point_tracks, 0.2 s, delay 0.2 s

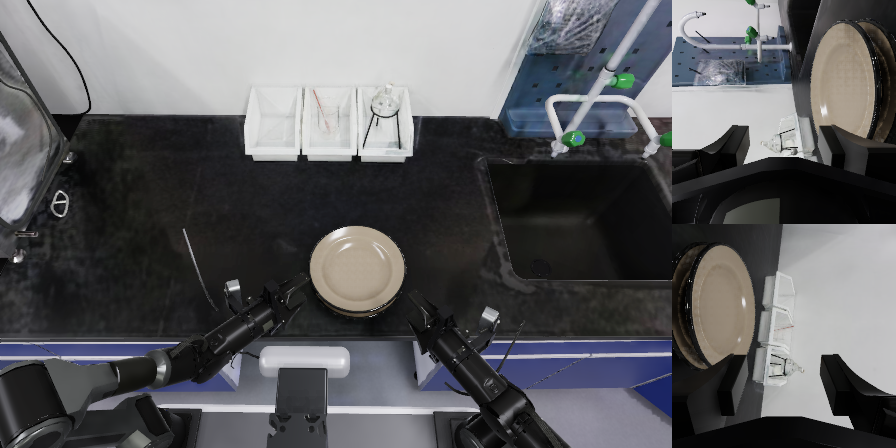R 147 158 750, -53 -59 61, -9 -68 -73, 60. L -70 129 792, 73 -46 50, -12 64 76, 59. Camera 927, 1 -56 -83
0: (461.1, 359.8, 0.677)
1: (413.7, 319.4, 0.779)
2: (416.0, 297.0, 0.721)
10: (249.0, 325.4, 0.732)
11: (299.4, 299.7, 0.822)
12: (301.6, 279.1, 0.762)

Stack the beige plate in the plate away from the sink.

0: (461.2, 359.7, 0.677)
1: (413.8, 319.3, 0.780)
2: (416.1, 296.8, 0.721)
10: (250.3, 323.6, 0.731)
11: (300.5, 298.8, 0.822)
12: (303.4, 277.7, 0.761)
